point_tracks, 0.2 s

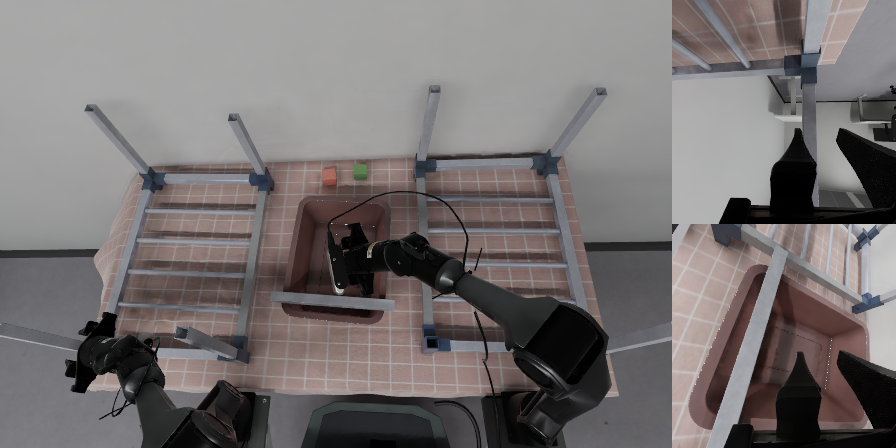R 14 80 855, -48 13 87, -19 -98 4, 45. L -511 248 790, -80 10 60, -19 90 -40, 49. Camera 941, -9 -42 -90
0: (373.9, 257.5, 0.751)
1: (345.4, 275.7, 0.854)
2: (339.6, 246.2, 0.856)
10: (107.0, 353.8, 0.718)
11: (72.1, 366.2, 0.776)
12: (87.6, 330.7, 0.803)

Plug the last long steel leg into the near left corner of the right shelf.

0: (367.1, 268.5, 0.739)
1: (332.1, 289.4, 0.829)
2: (330.5, 258.7, 0.841)
10: (107.2, 353.7, 0.718)
11: (72.2, 366.4, 0.776)
12: (87.9, 330.4, 0.804)
